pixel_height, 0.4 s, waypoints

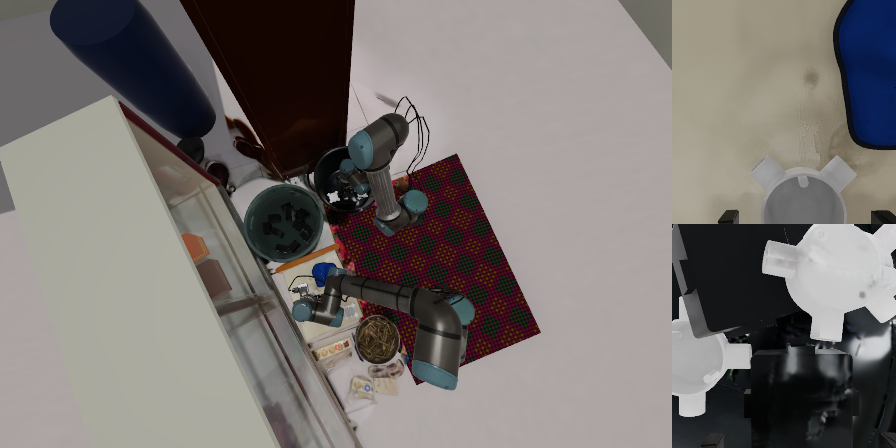R 42 1387 540, -2 100 -2, 27 -1 -96, 87. L -133 1212 -107, 1 100 5, 97 -2 23, 76. Camera 1459, -1 98 22, 100 1 0

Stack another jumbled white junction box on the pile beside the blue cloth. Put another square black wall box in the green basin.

R344191038501500501499 L312298218500500500499
